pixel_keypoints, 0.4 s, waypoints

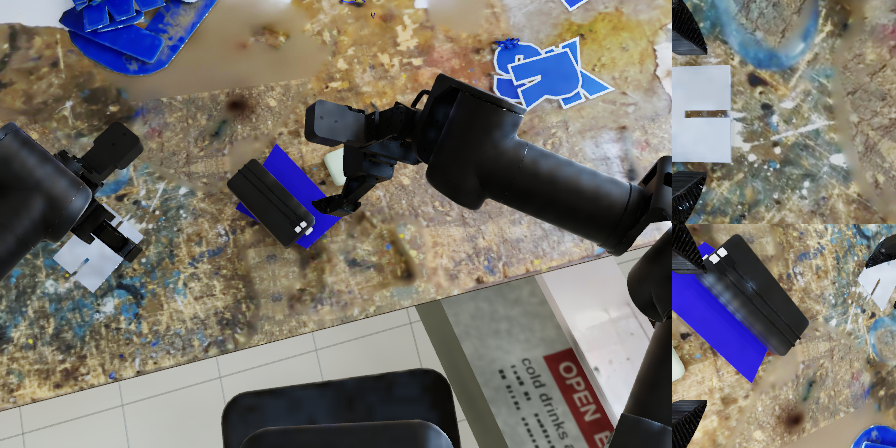R -30 -82 1027, -57 14 81, 5 -98 21, 105. L -360 12 1063, 0 24 97, 77 62 -16, 99. Camera 1046, 0 -23 -97

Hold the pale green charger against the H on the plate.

R551338525527447522497348521 L248483500302545500250478500
